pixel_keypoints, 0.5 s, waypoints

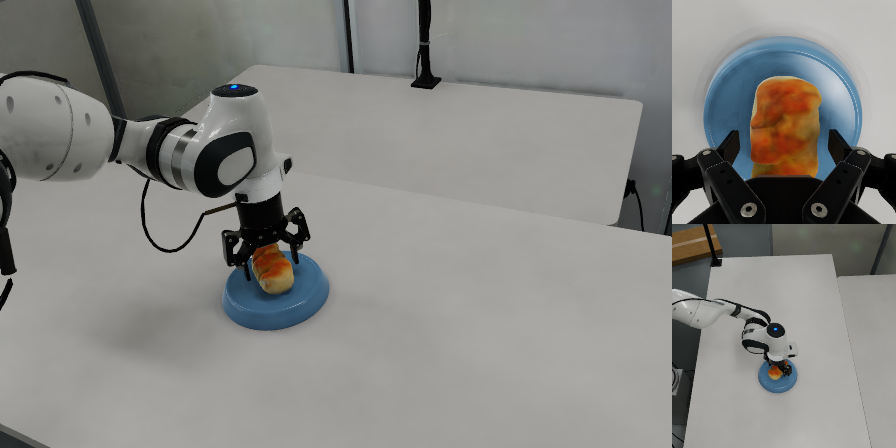R -113 82 1137, 9 81 57, 91 -30 28, 88. Camera 761, -10 -81 -57

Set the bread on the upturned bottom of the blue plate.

R411439463395542466451514466
